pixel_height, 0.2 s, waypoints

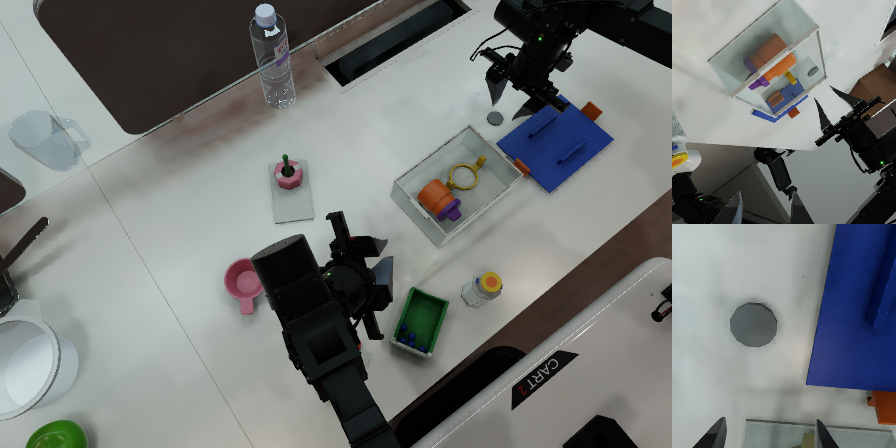R 318 694 506, -2 100 -4, 69 -1 -73, 43. L 67 578 188, 52 58 62, -29 -57 77, 24. Camera 772, 0 93 37, 100 0 0

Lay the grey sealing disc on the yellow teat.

R505100062503510497501 L385252195500500500501
